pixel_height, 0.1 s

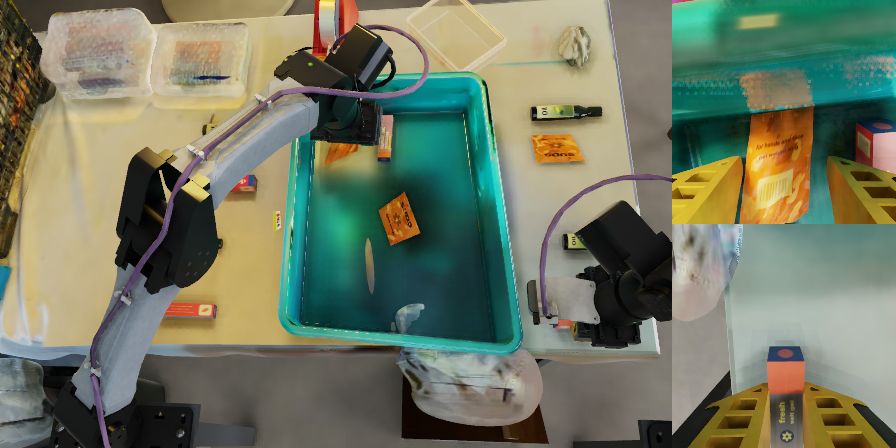R 231 820 158, -26 97 0, 3 1 100, 14. L -75 827 471, 4 95 32, 99 0 -14, 51. Camera 846, -11 93 35, 99 12 0

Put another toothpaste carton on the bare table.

R577318025500500500498 L349132011498500501499
